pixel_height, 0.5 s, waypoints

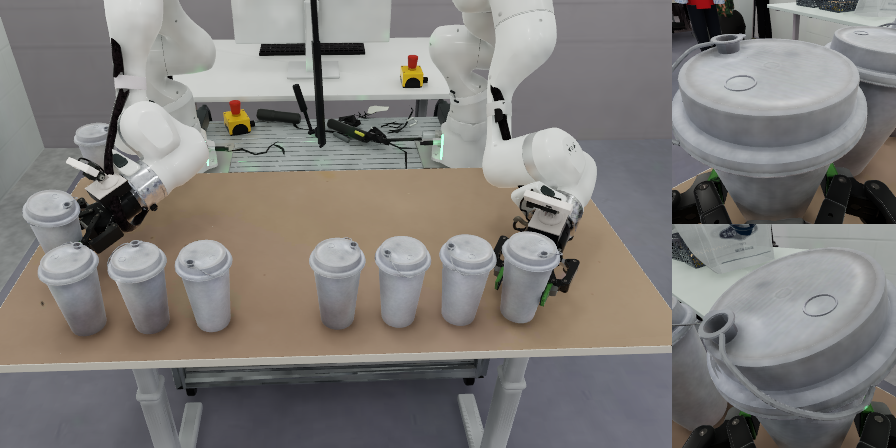R -511 650 828, -66 26 -70, -72 0 69, 68. L 311 668 725, -51 26 -82, -85 1 53, 68. Camera 729, 0 58 81, 100 0 0

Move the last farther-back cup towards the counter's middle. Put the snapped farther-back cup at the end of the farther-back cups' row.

R112230111500486501461 L520293061500500500513
